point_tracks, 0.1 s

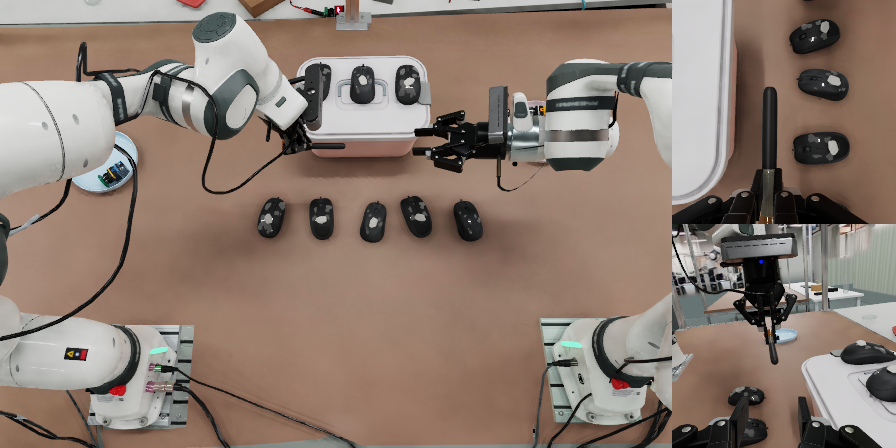R 174 -172 898, -95 -4 30, 16 -90 40, 45. L -67 -176 934, 32 31 90, -1 95 -32, 12. Camera 1053, -3 -32 -95
0: (478.8, 140.9, 0.862)
1: (417.3, 155.0, 0.885)
2: (419.9, 129.4, 0.911)
10: (281.7, 113.9, 0.827)
11: (305.2, 150.2, 0.929)
12: (305.7, 137.1, 0.939)

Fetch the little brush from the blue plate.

0: (463.5, 140.8, 0.879)
1: (403.7, 155.0, 0.894)
2: (405.4, 128.5, 0.918)
10: (299.5, 112.2, 0.821)
11: (319.4, 146.9, 0.926)
12: (319.7, 138.7, 0.933)
